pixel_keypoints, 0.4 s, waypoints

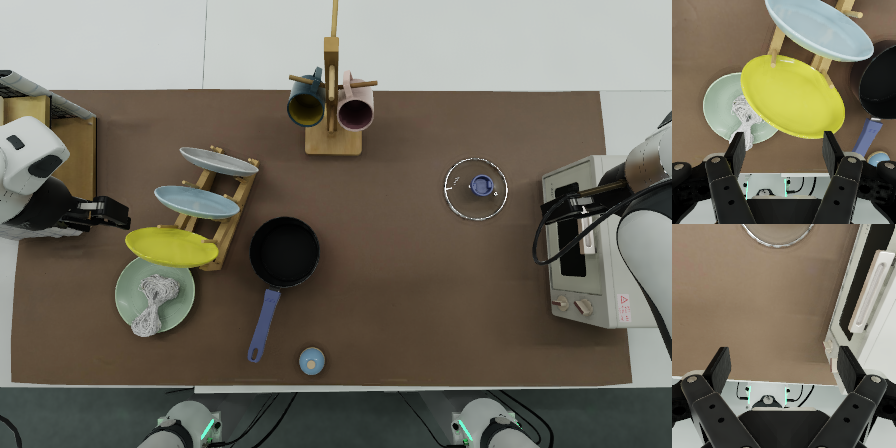R 391 -14 543, 7 23 97, 99 -14 -3, 88. L -380 1 543, 4 24 97, 100 -4 -3, 66. Camera 879, 0 -11 -99

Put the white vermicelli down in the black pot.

L234609720304610681261594681
